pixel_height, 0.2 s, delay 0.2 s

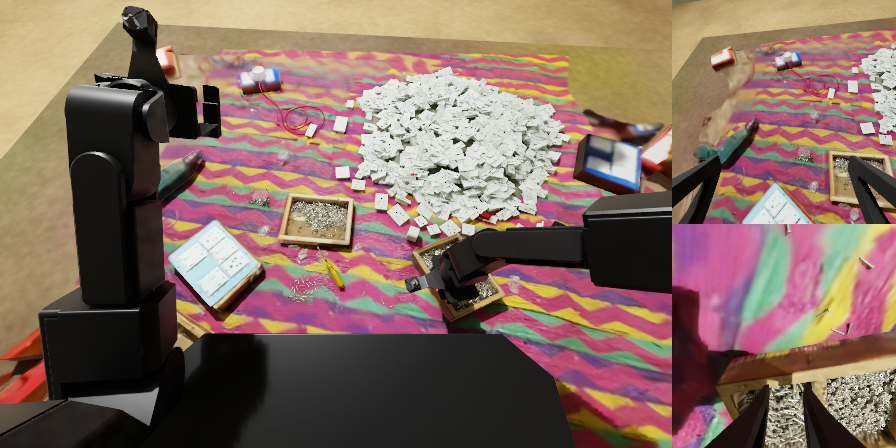R 244 681 211, 2 100 0, -20 0 98, 25. L -240 305 386, -9 55 83, 99 15 1, 99. Base. Camera 751, 0 87 49, 100 1 0

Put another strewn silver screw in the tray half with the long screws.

R418290071501490501501 L180103445500500500499 B500500500
